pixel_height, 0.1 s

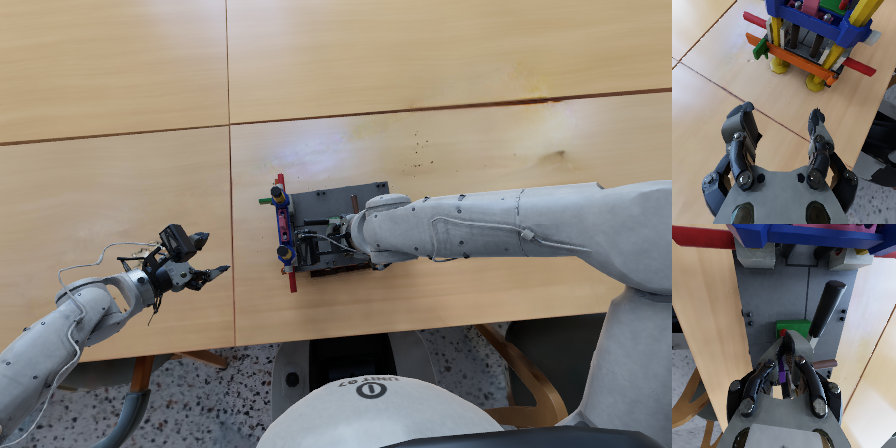R 3 767 132, -36 93 11, -14 -17 98, 0. L -267 767 94, 66 58 48, 60 -2 -80, 69. Camera 909, 0 98 21, 100 0 0

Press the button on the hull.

R338237135500500499500 L216254142500500500501
